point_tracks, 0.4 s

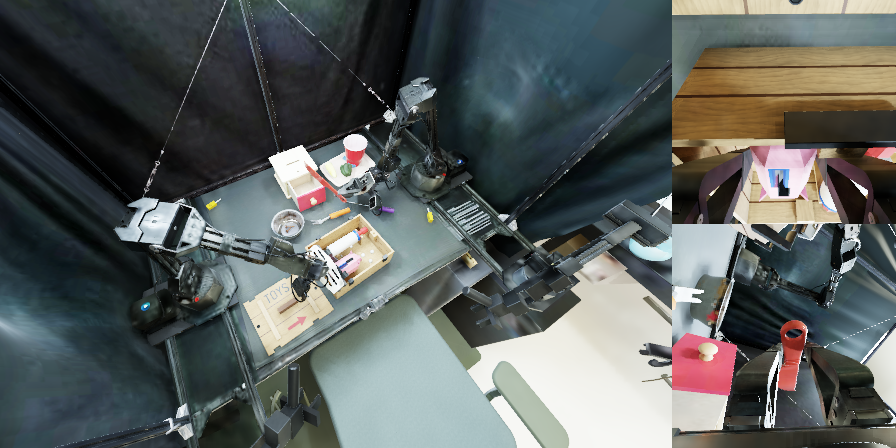R 9 -105 881, -78 44 -45, 39 -22 -89, 22. L 14 143 819, 42 19 89, -57 -71 42, 49. Camera 837, 0 -52 -85
0: (363.5, 181.2, 0.935)
1: (336.1, 195.9, 0.900)
2: (340.9, 192.0, 0.862)
10: (323.4, 266.7, 0.712)
11: (334.3, 260.0, 0.833)
12: (346.8, 276.7, 0.804)

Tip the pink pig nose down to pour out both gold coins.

0: (363.5, 181.3, 0.935)
1: (337.3, 194.9, 0.890)
2: (339.6, 193.0, 0.872)
10: (322.4, 258.6, 0.658)
11: (338.9, 257.7, 0.770)
12: (344.1, 264.5, 0.758)
